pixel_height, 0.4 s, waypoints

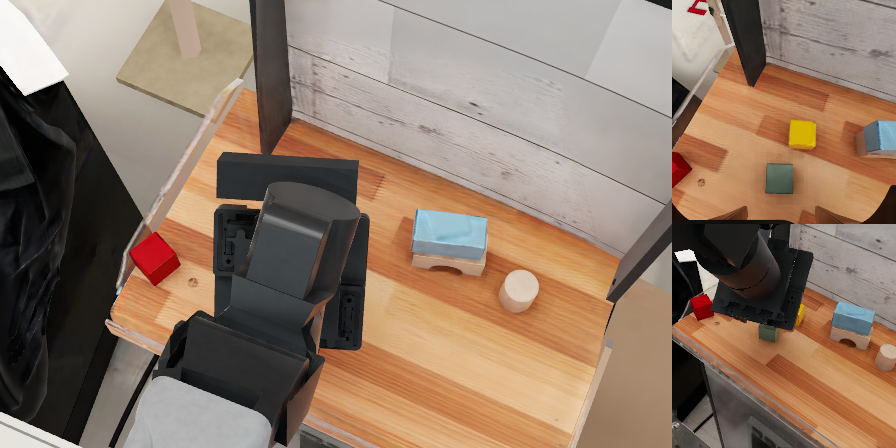R -32 722 228, 5 77 64, 100 -1 -7, 59. Camera 780, 0 93 38, 100 0 0

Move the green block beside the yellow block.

R298278019499502501501
